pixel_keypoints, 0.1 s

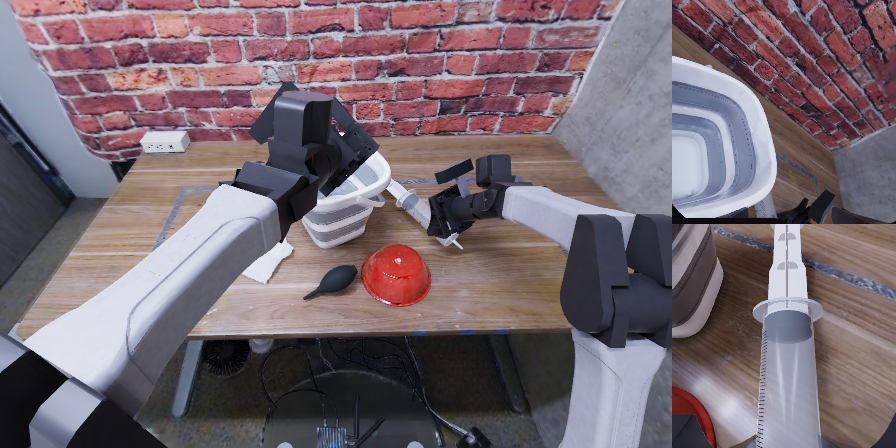R 253 14 788, -45 7 89, 81 -38 44, 45. L 38 -113 548, 28 -47 84, 65 -55 -53, 73. Camera 631, -1 -68 -73

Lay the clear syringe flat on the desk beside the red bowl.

R639509515592522513604510508 L503454537538396546500449534
